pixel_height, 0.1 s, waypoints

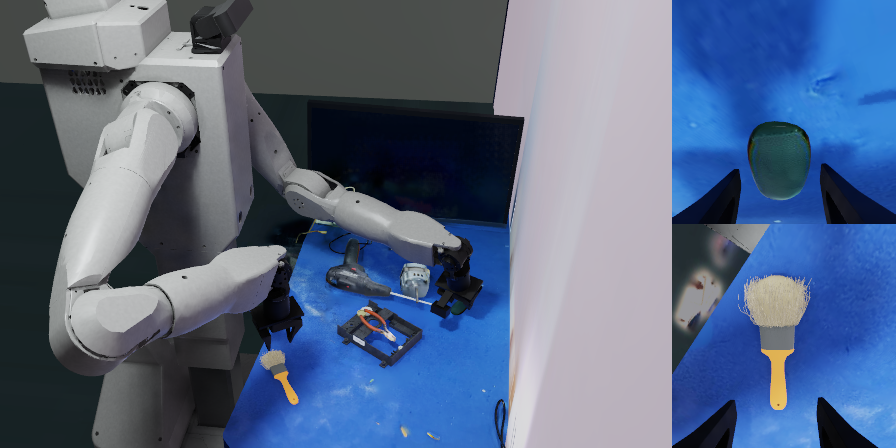R -128 1030 1042, 0 100 0, 90 0 43, 49. L 326 1121 1278, 21 95 25, -79 1 61, 48. Camera 1137, 0 56 83, 100 0 0

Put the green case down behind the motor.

R279341108501501500501 L461300022499500499501
